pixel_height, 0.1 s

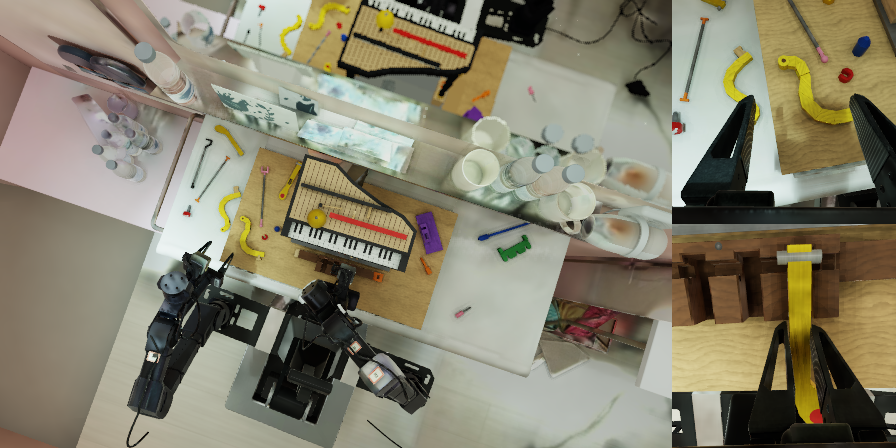R 18 1177 -97, 13 91 40, 95 0 -31, 13. L -304 1095 -7, 39 58 72, 88 0 -48, 59. Camera 1296, 0 100 6, 100 0 0

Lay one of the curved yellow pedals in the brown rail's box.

R342284118500498499487 L219252201
